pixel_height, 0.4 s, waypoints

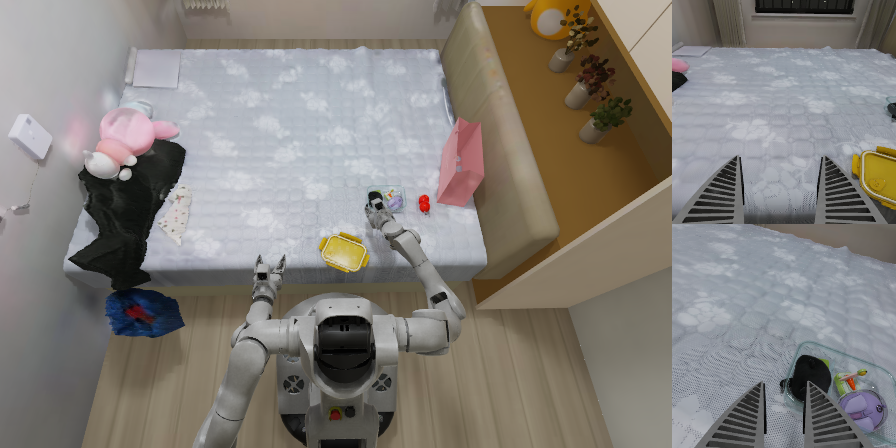R 189 1387 803, -16 65 75, 92 -18 35, 42. L -228 1290 511, -1 50 87, 100 -1 2, 86. Camera 1501, 2 89 46, 100 -2 0

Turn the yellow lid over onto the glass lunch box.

R367217109504490487491 L272258210500500500501
